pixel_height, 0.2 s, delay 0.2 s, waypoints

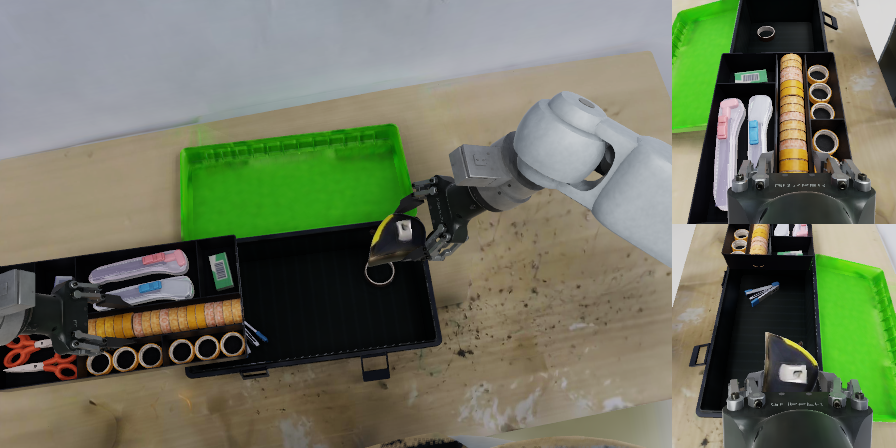R 91 946 317, -53 85 -8, -16 -1 99, 64. L -288 982 200, 55 83 8, 14 1 -99, 47. Camera 1118, 0 94 33, 100 0 0

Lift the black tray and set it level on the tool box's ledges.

R336278128498497501459 L130324136500500500456
